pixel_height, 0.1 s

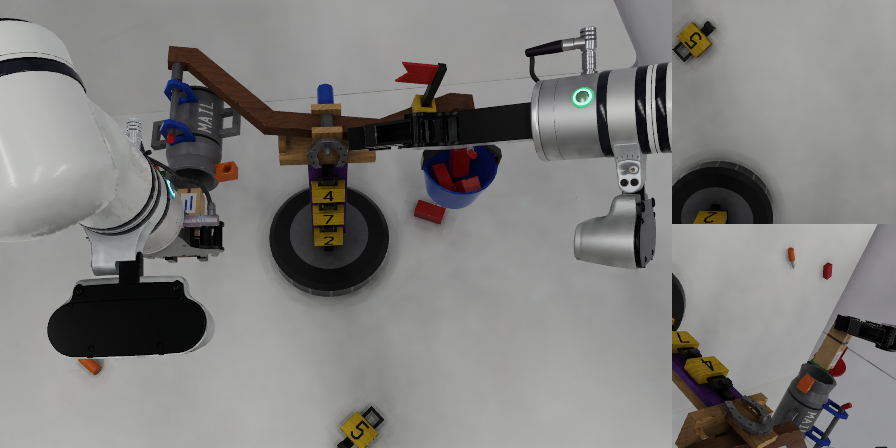R 32 438 309, -84 48 23, -53 -70 -47, 27. L -140 547 259, -1 97 25, -100 0 -4, 23. Camera 799, 0 89 46, 100 0 0

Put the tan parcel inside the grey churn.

R375138360500500500499 L187242251500500500489
